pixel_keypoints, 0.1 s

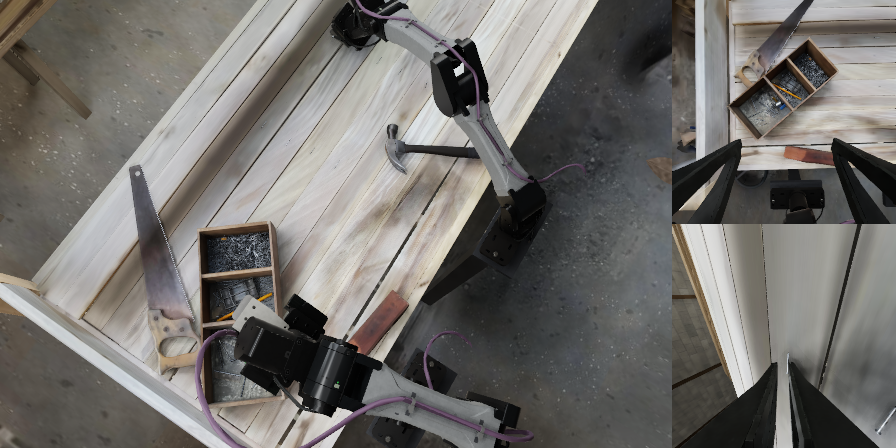R -1 -500 1339, -52 -14 84, 66 56 50, 10. L -101 183 837, -39 -2 92, 55 -80 22, 90. Camera 1169, 0 -27 -96

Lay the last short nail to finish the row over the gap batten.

R526193477496199478501209476 L462694500
